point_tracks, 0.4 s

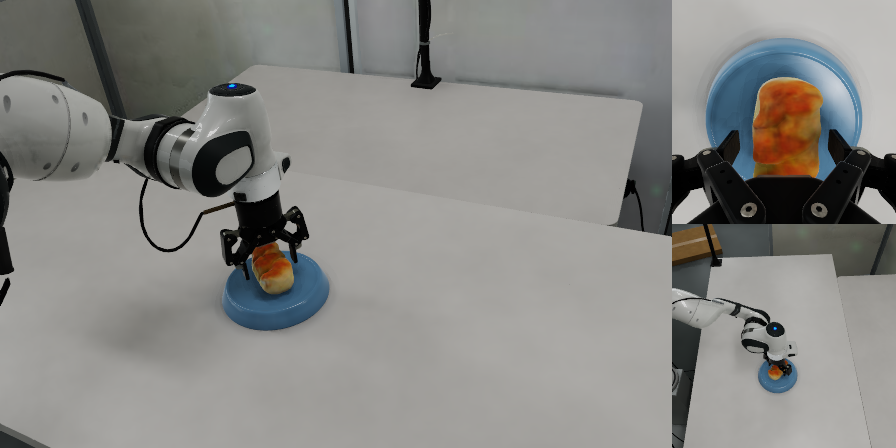R -115 81 1137, 10 81 58, 91 -31 28, 88. Camera 761, -10 -81 -57
0: (259.9, 214.0, 1.068)
1: (242.3, 279.4, 1.122)
2: (299.1, 259.5, 1.152)

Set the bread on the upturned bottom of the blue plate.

0: (236.0, 174.4, 1.016)
1: (218.8, 244.9, 1.070)
2: (278.8, 225.2, 1.100)
